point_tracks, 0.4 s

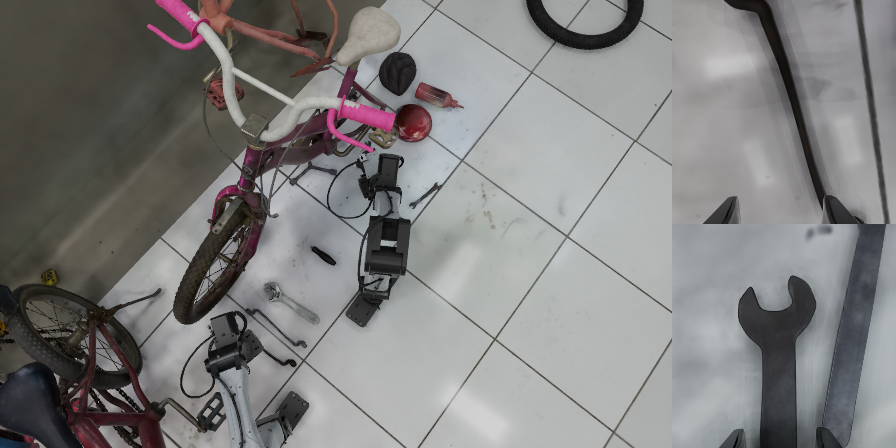R 104 -150 1461, -21 -32 92, 92 -39 7, 26. L -244 338 1260, -2 17 98, 78 -61 13, 30. Camera 1420, -1 -23 -97
0: (380.4, 185.7, 1.350)
1: (362.5, 179.2, 1.459)
2: (375.7, 173.7, 1.462)
10: (238.2, 352.9, 1.142)
11: (253.6, 342.5, 1.263)
12: (238.8, 354.4, 1.257)

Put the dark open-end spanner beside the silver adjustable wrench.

0: (379.1, 185.6, 1.366)
1: (361.5, 180.2, 1.476)
2: (374.4, 174.8, 1.480)
10: (238.2, 352.9, 1.142)
11: (253.7, 342.5, 1.264)
12: (238.8, 354.4, 1.257)
